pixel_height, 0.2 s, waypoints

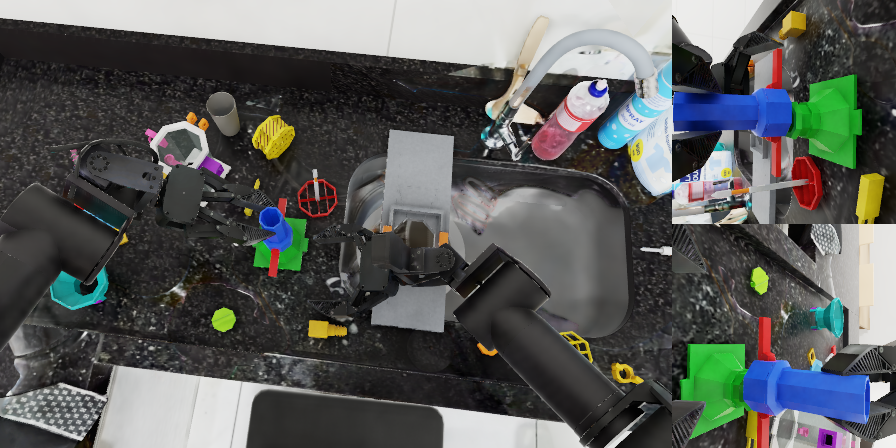R -52 843 187, -90 42 7, 8 0 100, 103. L -106 734 240, 86 50 -10, 10 1 99, 34. Camera 884, 0 95 31, 100 0 0

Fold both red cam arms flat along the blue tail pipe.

R306271041500500500500 L266217150500500500486
